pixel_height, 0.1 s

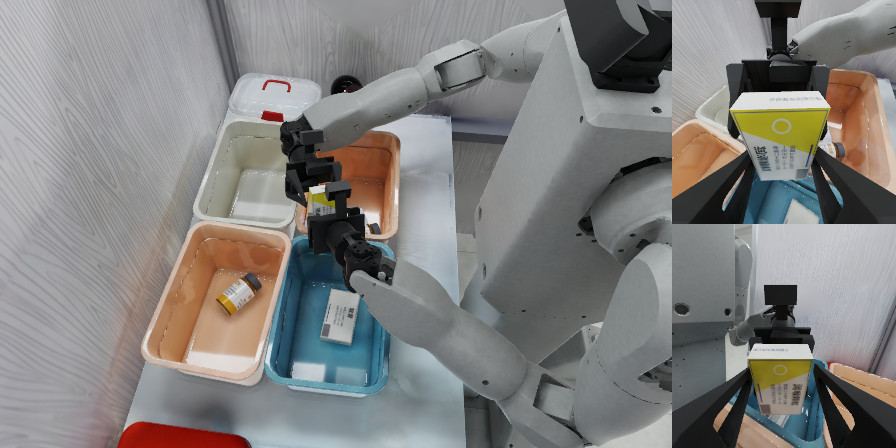R -27 751 552, 33 -18 -93, -94 -13 -31, 73. L -22 782 534, -32 47 82, 95 13 29, 58. Camera 1030, 0 84 55, 100 0 0

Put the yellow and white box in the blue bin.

R321195277500500500502 L326216252500500500498
